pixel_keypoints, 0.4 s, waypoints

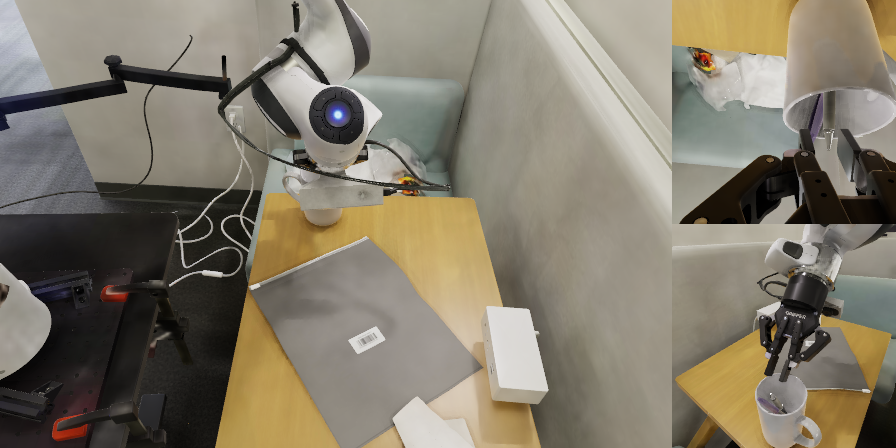R -13 -119 911, -4 4 100, -100 7 -4, 25. Camera 713, 0 -71 -71

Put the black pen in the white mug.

R496383393513404409474406406
